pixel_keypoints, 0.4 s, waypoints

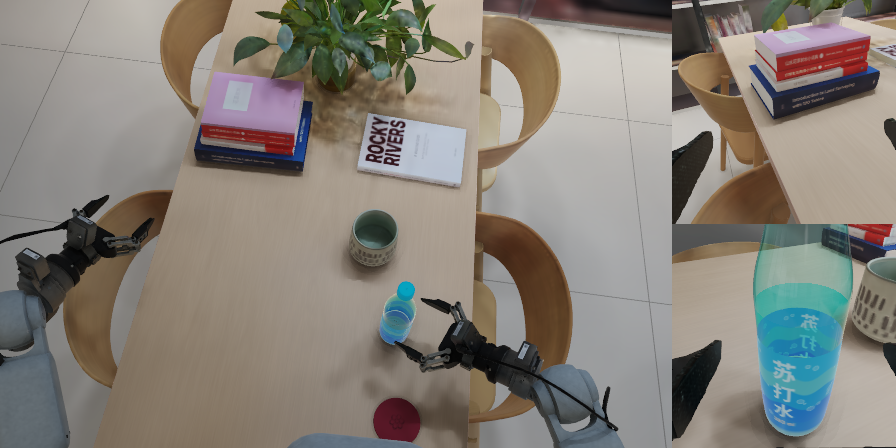R 135 182 1110, -81 -34 47, 54 -74 40, 100. L -395 -34 1139, 45 -63 64, 88 42 -20, 100. Camera 1166, 2 -46 -89

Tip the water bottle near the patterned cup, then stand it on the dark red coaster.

R611671511539667511569596508
